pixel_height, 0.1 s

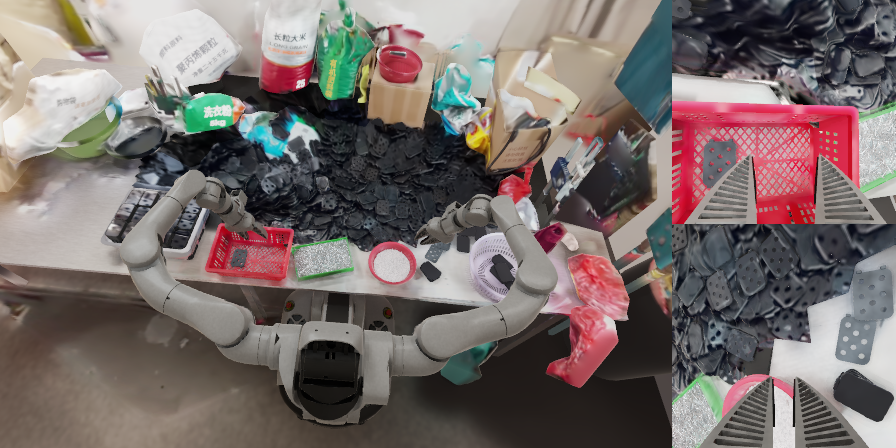R 337 1209 709, -35 91 21, 82 40 -40, 22. L -302 1200 715, 24 97 11, 97 -23 -9, 70. Camera 1346, 1 84 54, 100 -1 0

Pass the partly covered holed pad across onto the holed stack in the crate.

R420240137500500500493 L257236147500500500502
